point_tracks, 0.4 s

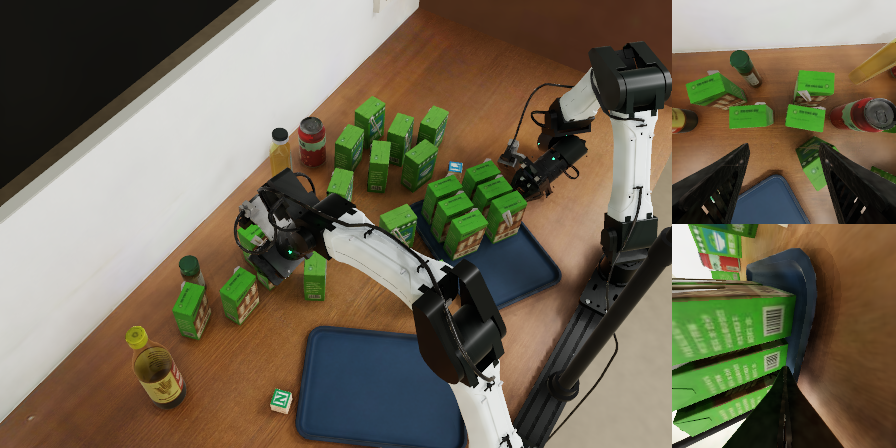R 371 -47 1356, -74 66 12, 40 29 87, 0. L -108 54 1106, -41 25 88, 60 -65 46, 76. Camera 1101, 0 -58 -82
0: (551.5, 165.1, 1.342)
1: (507.0, 200.7, 1.347)
2: (508.5, 203.7, 1.365)
10: (298.8, 239.2, 1.001)
11: (291.7, 236.4, 1.129)
12: (256.5, 273.5, 1.084)

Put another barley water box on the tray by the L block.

0: (552.9, 167.3, 1.344)
1: (510.5, 205.5, 1.353)
2: (512.4, 208.1, 1.370)
10: (253.9, 254.4, 1.004)
11: (249.0, 250.2, 1.131)
12: (214.1, 289.6, 1.084)
